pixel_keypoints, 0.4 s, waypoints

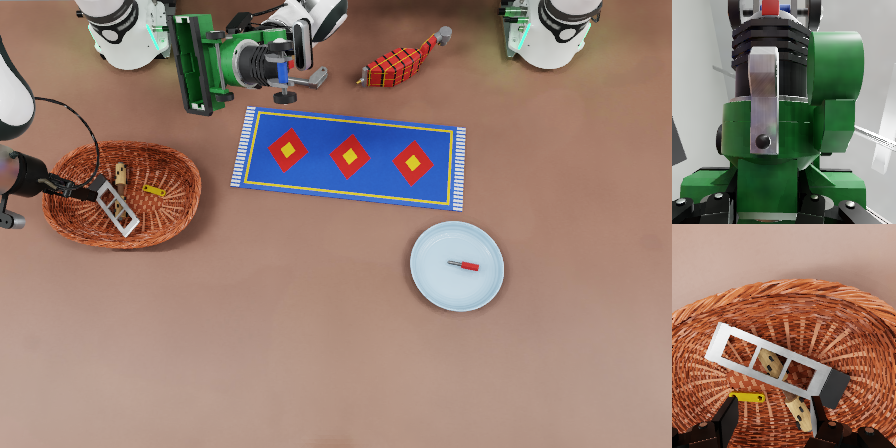R -526 -65 996, 26 16 95, -91 -27 30, 60. L -188 -278 827, -35 47 -81, -7 -87 -48, 41. Camera 1039, -2 -33 -94

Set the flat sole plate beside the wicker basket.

R185407519251428517223440512 L424239500390248512392268489
